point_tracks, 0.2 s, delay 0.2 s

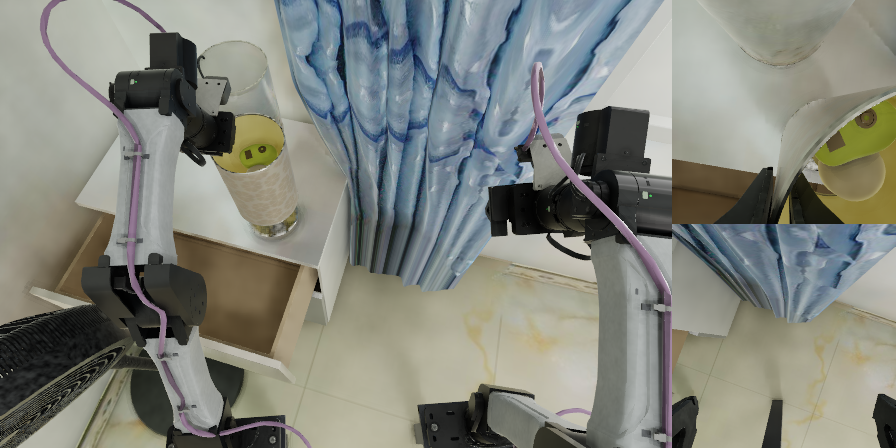R 278 -24 618, -2 -3 100, 100 -8 2, 90. L -210 -145 747, 7 5 100, 99 8 -8, 8. Camera 1143, -2 -45 -89
0: (568.6, 207.2, 0.498)
1: (485.6, 211.0, 0.617)
2: (558.3, 205.4, 0.619)
10: (191.4, 124.3, 0.628)
11: (226.9, 144.2, 0.746)
12: (211.8, 143.1, 0.748)

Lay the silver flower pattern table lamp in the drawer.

0: (568.6, 207.2, 0.498)
1: (485.6, 211.0, 0.617)
2: (558.3, 205.3, 0.619)
10: (185.4, 116.2, 0.605)
11: (221.7, 134.6, 0.724)
12: (210.7, 133.9, 0.726)
